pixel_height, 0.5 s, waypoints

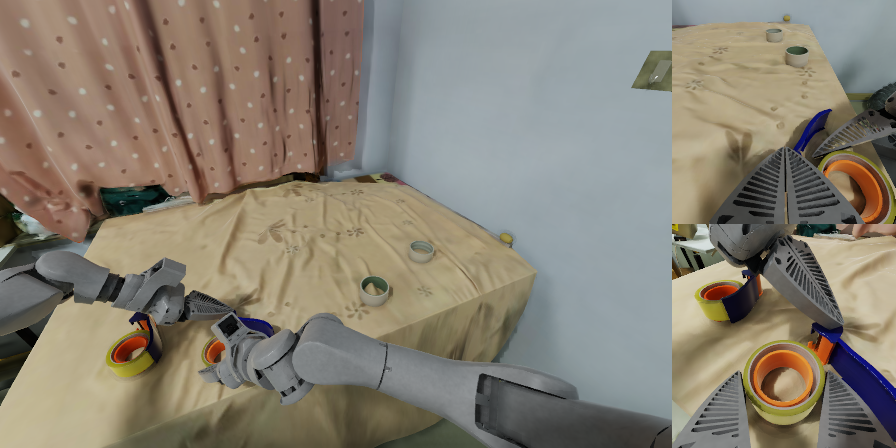R -273 620 377, -58 68 45, 61 -1 80, 106. L -286 573 465, 69 66 29, 39 0 -92, 0. Base. Camera 645, 0 55 84, 100 1 0

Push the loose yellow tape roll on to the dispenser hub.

R225355025500500501514 L227313069499500501500 B500500500
